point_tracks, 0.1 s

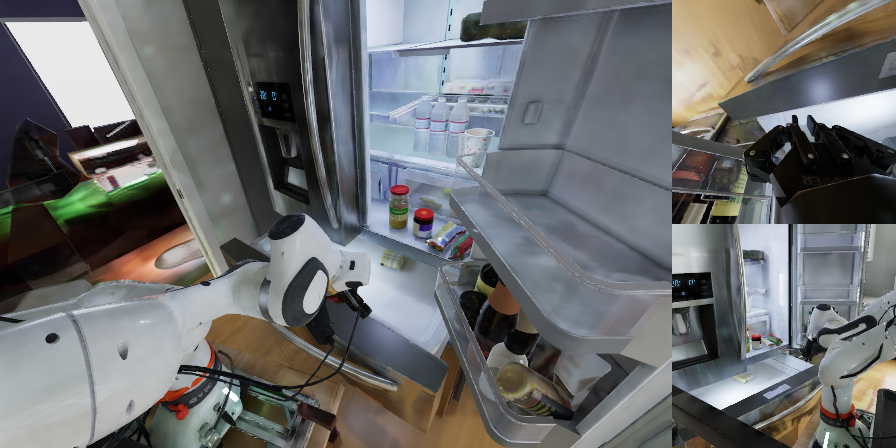R 65 215 663, 44 62 65, -53 -41 74, 23. Camera 863, -9 -82 -57
0: (341.9, 287.8, 0.585)
1: (367.6, 315.9, 0.647)
2: (357.1, 304.7, 0.679)

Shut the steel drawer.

0: (341.0, 316.7, 0.544)
1: (359.3, 344.3, 0.614)
2: (351.3, 336.1, 0.633)
